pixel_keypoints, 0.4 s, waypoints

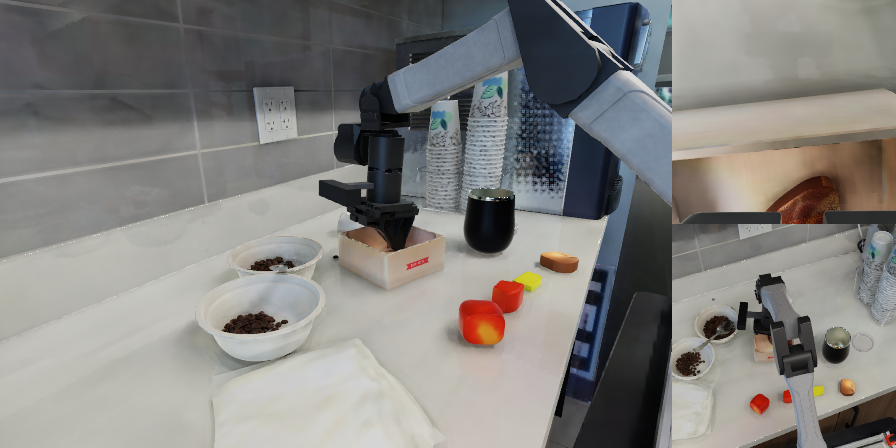R 114 42 672, -3 96 27, -47 -25 84, 0. Camera 280, -4 -95 -31

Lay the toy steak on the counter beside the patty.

R574381469574494454547471522
